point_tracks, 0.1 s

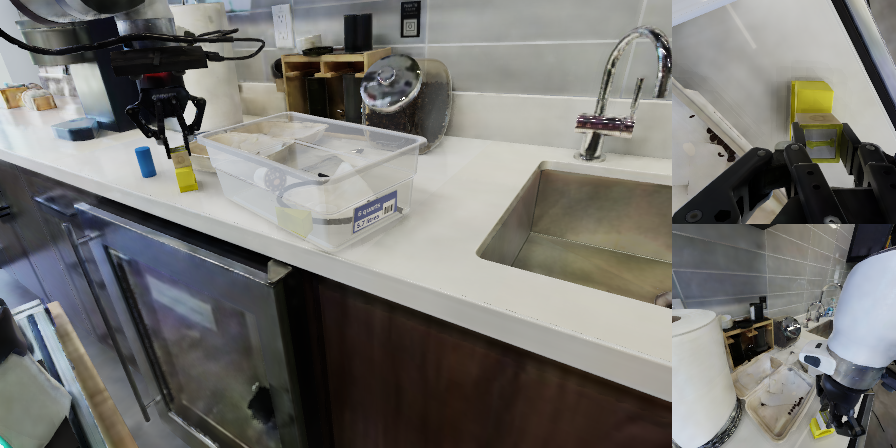R -292 -137 744, 6 89 46, -93 22 -31, 30. Camera 273, -6 -89 -46
0: (161.7, 82.4, 0.689)
1: (192.5, 148.0, 0.752)
2: (164.6, 152.5, 0.737)

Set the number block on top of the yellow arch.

0: (161.7, 82.4, 0.689)
1: (185.8, 149.1, 0.748)
2: (171.5, 151.4, 0.740)
